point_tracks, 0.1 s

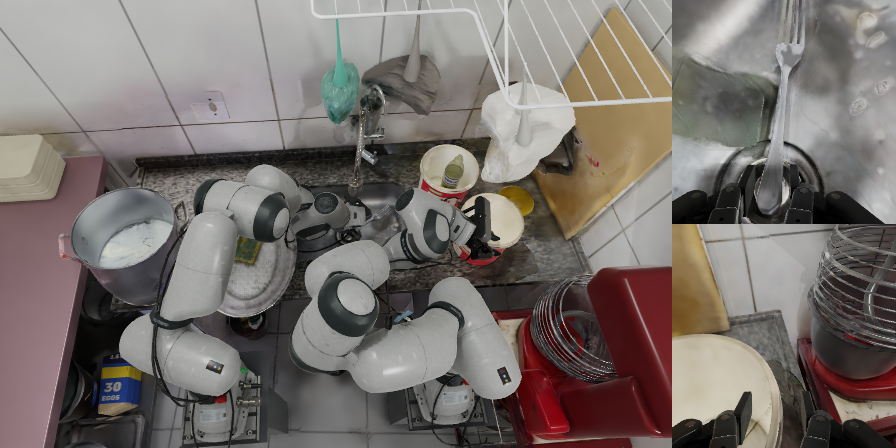R 459 64 1174, 83 36 43, -14 88 -45, 45. L 56 27 1522, 25 25 94, 66 66 -35, 32. Camera 1358, -1 -48 -87
0: (466.8, 231.5, 1.122)
1: (495.1, 236.0, 1.189)
2: (495.8, 256.4, 1.159)
10: (343.6, 223.2, 1.410)
11: (355.9, 236.1, 1.512)
12: (346.4, 226.7, 1.531)

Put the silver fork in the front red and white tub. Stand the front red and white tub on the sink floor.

0: (467.0, 232.6, 1.125)
1: (495.0, 236.8, 1.192)
2: (496.1, 256.2, 1.164)
10: (344.6, 223.3, 1.422)
11: (357.6, 234.9, 1.525)
12: (348.6, 226.5, 1.542)
